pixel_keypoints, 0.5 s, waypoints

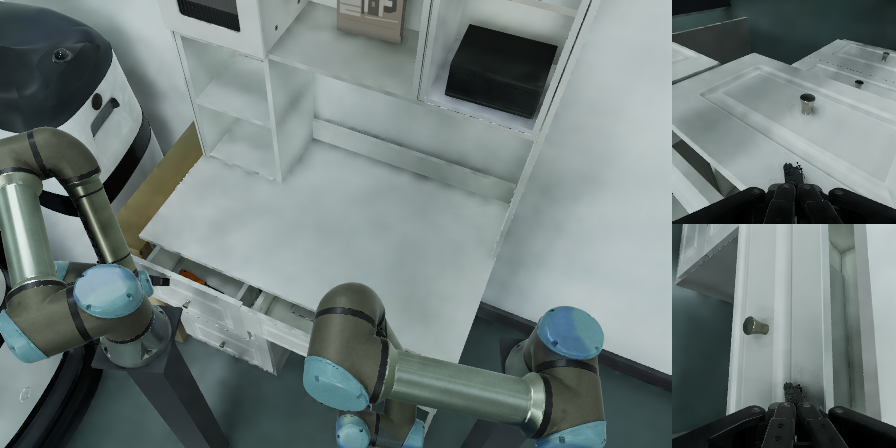R 58 389 1593, 6 -24 97, 28 -93 -25, 0. L -503 171 1747, 70 12 70, -71 9 69, 0. Camera 1482, 0 -58 -81

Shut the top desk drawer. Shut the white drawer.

R525733512525705511528695511 L299570510334575510338574510
